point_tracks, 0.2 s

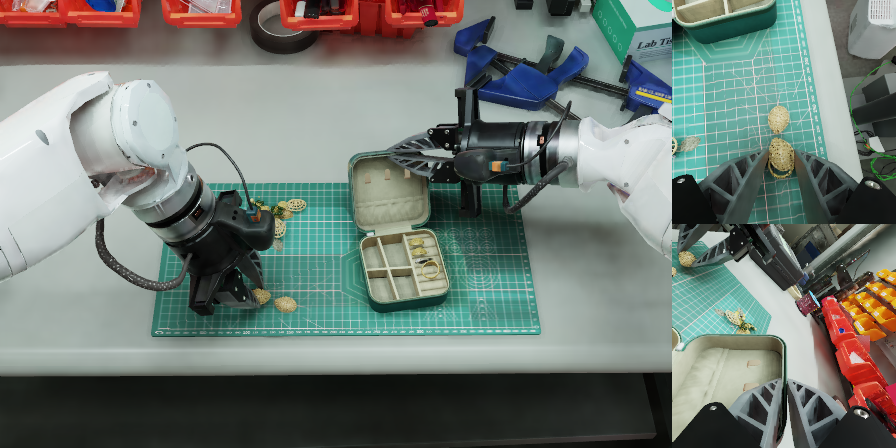R 74 -85 978, -90 -3 43, -8 -97 -25, 4. L -97 80 947, 37 58 73, -15 81 -57, 20. Camera 850, 0 -57 -82
0: (497.8, 151.9, 0.927)
1: (398.8, 162.2, 0.981)
2: (397.6, 142.1, 0.975)
10: (201.4, 234.0, 0.860)
11: (248.6, 308.1, 0.936)
12: (255.6, 278.6, 0.958)

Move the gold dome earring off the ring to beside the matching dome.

0: (498.0, 151.9, 0.927)
1: (398.9, 160.4, 0.980)
2: (397.9, 143.8, 0.976)
10: (202.6, 238.6, 0.866)
11: (249.5, 310.5, 0.943)
12: (255.9, 284.1, 0.963)
